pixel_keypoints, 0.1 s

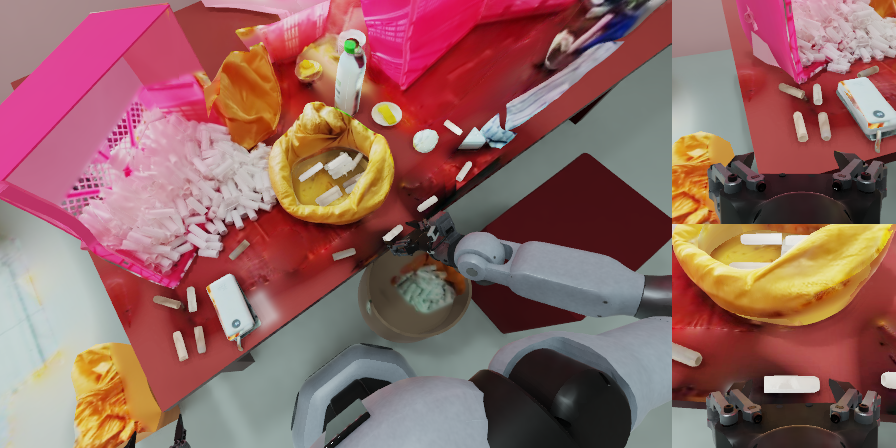R 170 25 939, -42 -15 90, 76 -59 25, 86. L -361 408 670, -27 -45 85, 94 -31 13, 90. Camera 907, 0 -39 -92

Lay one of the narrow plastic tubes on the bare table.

R585526520546530519569499516
